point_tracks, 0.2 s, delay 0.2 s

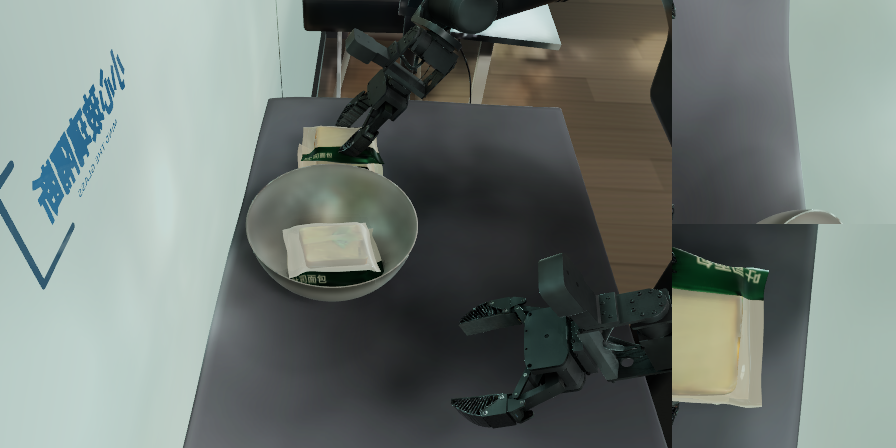R 12 -164 1205, -62 56 55, -3 -72 69, 77. L 143 178 765, -80 28 54, 21 -70 68, 105. Camera 875, 1 -69 -73
0: (382.9, 99.1, 1.138)
1: (343.4, 156.1, 1.171)
2: (341.4, 124.9, 1.238)
10: (545.6, 351.1, 0.700)
11: (455.3, 326.0, 0.807)
12: (446.5, 413.0, 0.723)

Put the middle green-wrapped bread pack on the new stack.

0: (381.9, 106.2, 1.150)
1: (342.5, 161.8, 1.185)
2: (341.0, 130.9, 1.250)
